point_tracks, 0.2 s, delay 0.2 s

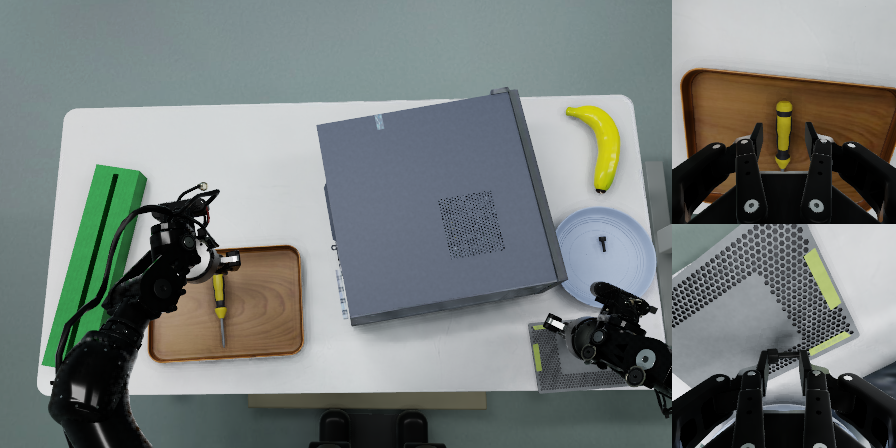R 436 203 1192, 12 9 99, -89 -44 15, 30. L -232 89 1201, 3 21 98, 99 -16 1, 47. Camera 1252, -3 -25 -97
0: (588.7, 338.9, 1.073)
1: (583.7, 339.8, 1.188)
2: (558.5, 327.5, 1.196)
10: (196.1, 261.8, 1.084)
11: (229.3, 268.5, 1.201)
12: (193.7, 274.2, 1.201)

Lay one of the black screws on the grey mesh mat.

0: (587.0, 340.2, 1.083)
1: (586.0, 343.2, 1.197)
2: (553.0, 327.0, 1.207)
10: (196.2, 261.8, 1.084)
11: (229.5, 268.5, 1.201)
12: (193.5, 274.3, 1.201)
